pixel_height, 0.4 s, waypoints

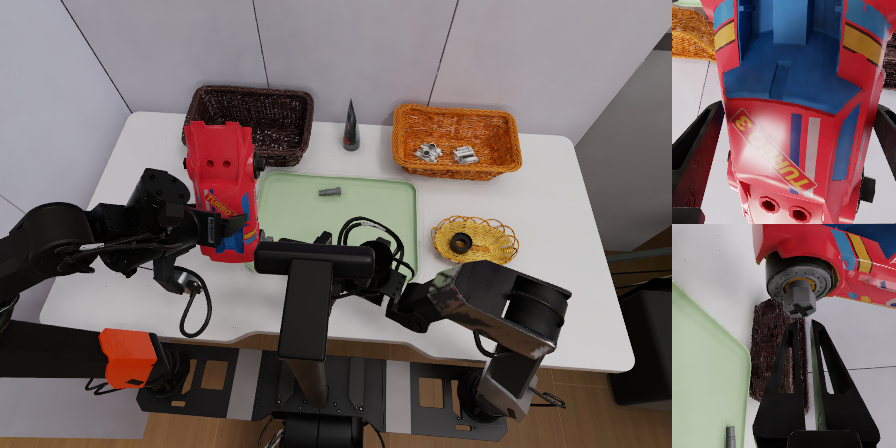R -89 632 312, -89 8 46, 3 -97 24, 7. L -190 556 332, 34 67 66, -94 18 29, 90. Camera 799, 0 87 49, 100 -1 0

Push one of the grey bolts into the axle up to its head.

R279243165500500499499 L219213243500500500460
